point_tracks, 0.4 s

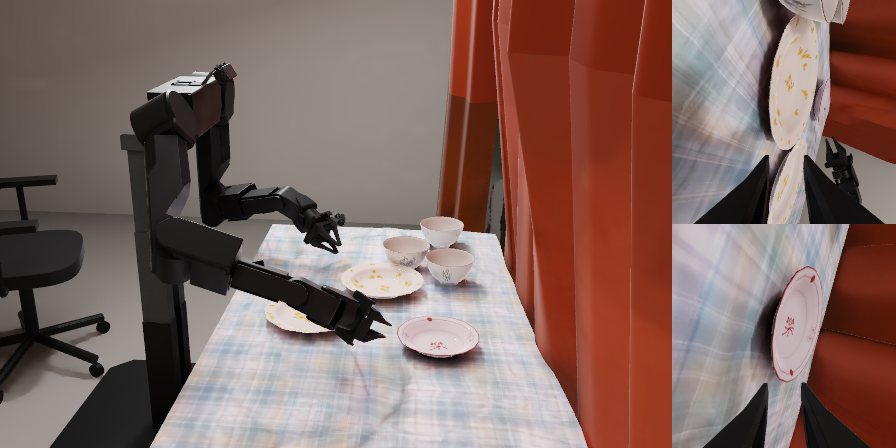R 101 224 1520, 75 36 55, 46 -89 -5, 25. L 0 63 1967, 61 63 -47, 31 -74 -60, 26. Camera 813, 0 -94 -34
0: (341.3, 312.5, 1.454)
1: (378.4, 338.0, 1.521)
2: (388.1, 319.6, 1.519)
10: (310.1, 219.5, 2.023)
11: (338.5, 240.8, 1.953)
12: (333.5, 252.8, 1.981)

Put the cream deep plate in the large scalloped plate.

0: (342.9, 310.3, 1.456)
1: (380.0, 335.0, 1.525)
2: (389.8, 316.0, 1.522)
10: (312.1, 217.8, 2.026)
11: (341.1, 238.6, 1.956)
12: (336.1, 250.7, 1.983)
